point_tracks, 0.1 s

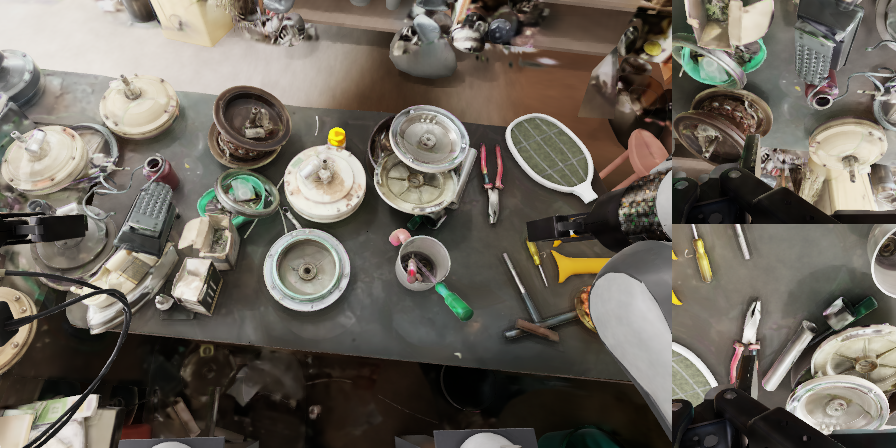R 327 13 557, -2 13 99, -100 5 -2, 88. L -370 0 496, -3 -7 100, -100 2 -3, 88. Camera 859, 3 -42 -91
0: (624.1, 221.5, 0.438)
1: (597.7, 230.8, 0.558)
2: (524.6, 234.6, 0.555)
10: (-37.8, 232.2, 0.376)
11: (7.2, 224.4, 0.494)
12: (92.1, 223.0, 0.497)

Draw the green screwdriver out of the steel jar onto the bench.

0: (589.4, 210.1, 0.460)
1: (573.2, 232.6, 0.577)
2: (502.8, 238.3, 0.573)
